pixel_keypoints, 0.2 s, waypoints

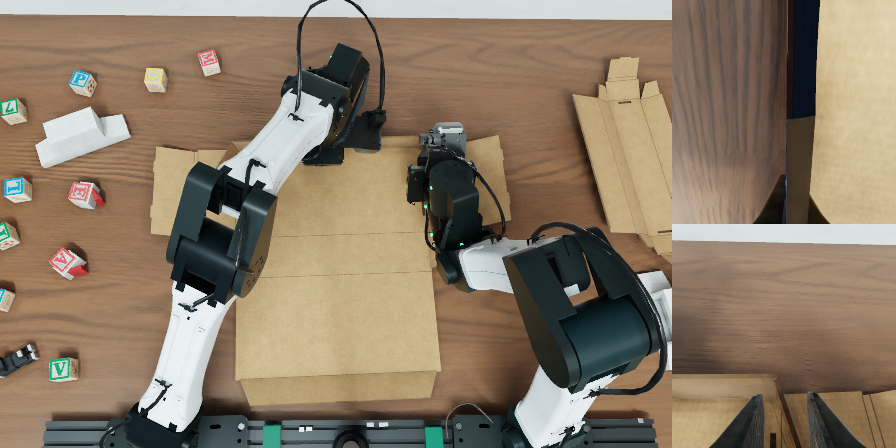R 157 -123 912, -4 -74 67, 100 -6 -1, 23. L -26 -137 970, -5 8 100, 4 100 -8, 2. Camera 903, 2 -32 -95

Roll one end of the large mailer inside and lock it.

R643444432605367438635363442 L487349482486380485486366484
